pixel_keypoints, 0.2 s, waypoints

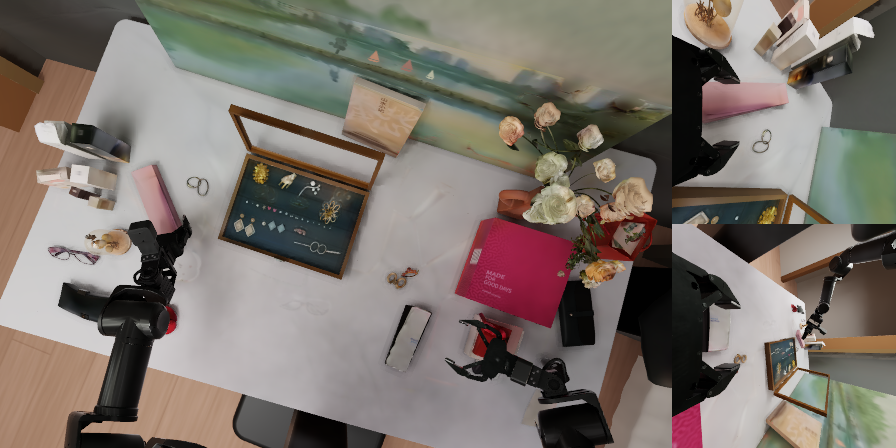R 268 267 975, -86 -30 42, 39 -91 13, 85. L -442 -8 1109, -16 -69 71, 98 -17 5, 88. Camera 1171, 0 -7 -100

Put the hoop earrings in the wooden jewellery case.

R668705500606707500623638501 L326515488364478503319474501
